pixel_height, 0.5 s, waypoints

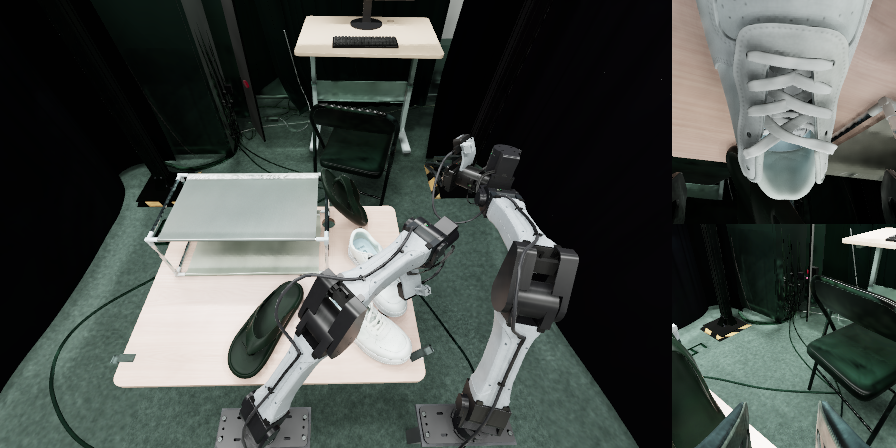R 277 533 651, -66 16 74, 75 1 66, 35. L 138 682 417, -26 86 44, -89 -3 -46, 97. Camera 816, 0 78 63, 100 0 0

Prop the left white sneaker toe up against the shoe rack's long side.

R434163283500500500499 L387260133501499499501
